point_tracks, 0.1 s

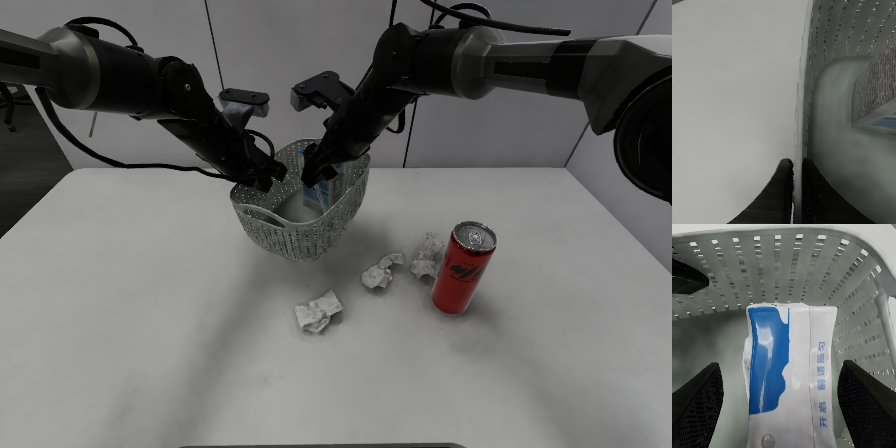R -23 -88 526, -47 39 79, 58 -54 61, 60. L -117 -66 535, 27 34 90, 89 27 -36, 2. Camera 441, 1 -74 -68
0: (361.9, 120.3, 0.431)
1: (305.6, 180.2, 0.501)
2: (336.4, 157.9, 0.550)
10: (220.1, 141.3, 0.426)
11: (269.1, 184.7, 0.531)
12: (257.8, 181.5, 0.539)

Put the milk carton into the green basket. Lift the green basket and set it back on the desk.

0: (378.3, 97.1, 0.397)
1: (315.0, 164.5, 0.468)
2: (347.6, 141.8, 0.517)
10: (220.1, 141.3, 0.426)
11: (268.5, 184.5, 0.531)
12: (258.5, 181.7, 0.538)
